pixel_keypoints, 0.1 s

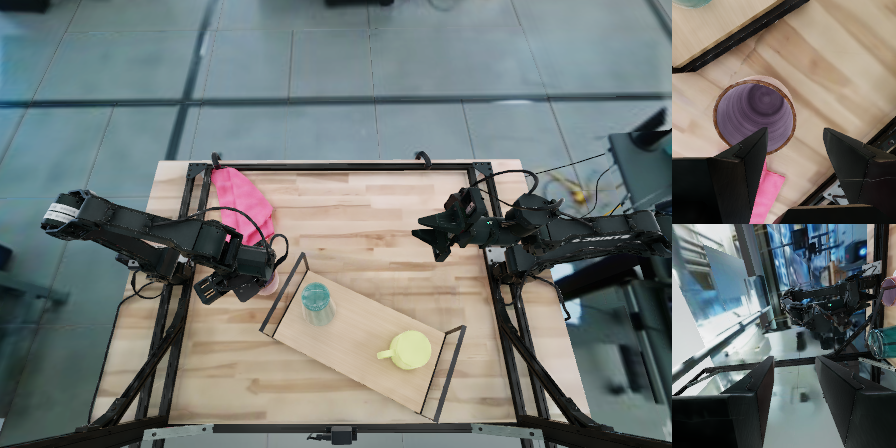R 163 8 638, -99 -6 -14, -14 58 80, 33. L -229 134 818, 2 41 91, -80 55 -23, 45. Camera 937, -1 -42 -91

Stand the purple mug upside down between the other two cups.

R642511500591493496580518503 L393560503398592504418571502
